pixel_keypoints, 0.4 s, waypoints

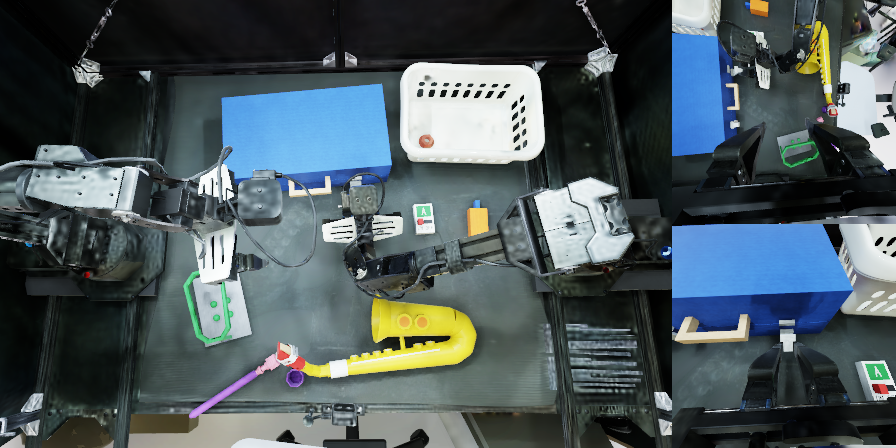R 44 -56 852, -6 -68 73, 100 -9 0, 14. L -112 24 608, 47 26 84, 10 93 -34, 60. Camera 860, -2 -22 -98

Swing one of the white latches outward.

R527522506515462505528460505 L364492500
